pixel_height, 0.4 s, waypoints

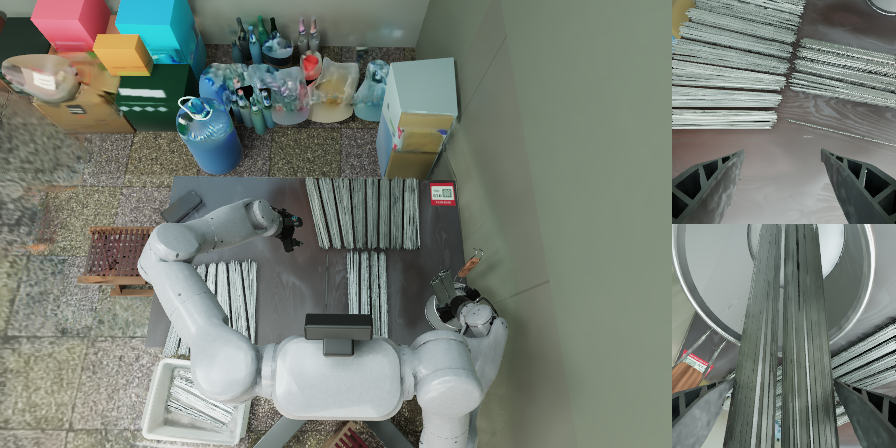R 376 1313 248, -15 87 47, -79 18 -58, 71. L -113 1277 443, 45 89 11, 23 0 -97, 56. Camera 1540, 1 93 36, 100 -1 0

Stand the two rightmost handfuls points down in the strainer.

R448298207500514505459 L299236263500500501501
